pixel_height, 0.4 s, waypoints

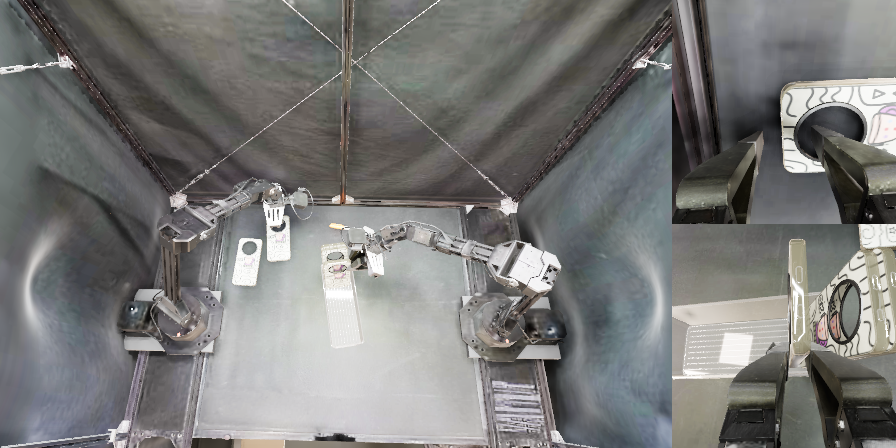R 39 1113 375, -69 70 -22, -14 17 98, 10. L -205 1234 599, 2 100 3, 9 3 -100, 40. Camera 1255, 0 91 42, 100 0 0

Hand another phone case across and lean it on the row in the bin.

R349266132500499499490 L278217016497501501501
